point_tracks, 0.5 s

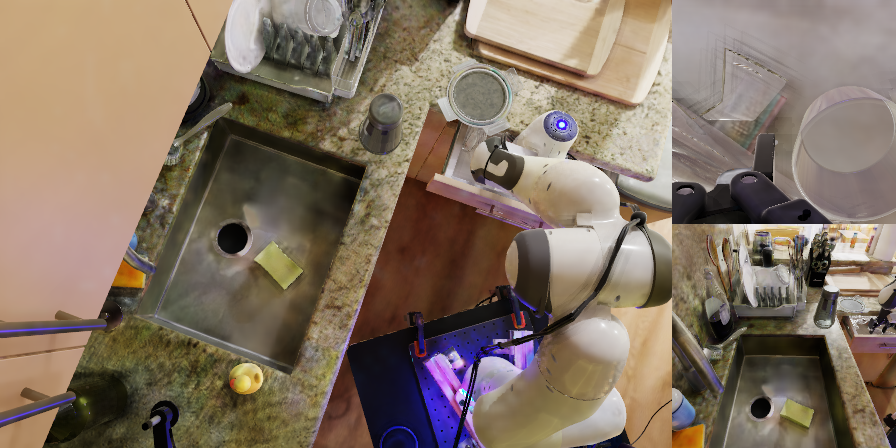R 439 -135 1365, 1 16 99, -98 -21 4, 72. Camera 1387, 0 -16 -99
0: (521.8, 158.5, 1.246)
1: (523.6, 175.4, 1.363)
2: (488.2, 168.0, 1.367)

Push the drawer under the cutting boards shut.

0: (523.8, 158.3, 1.232)
1: (525.4, 175.6, 1.348)
2: (489.9, 168.2, 1.352)
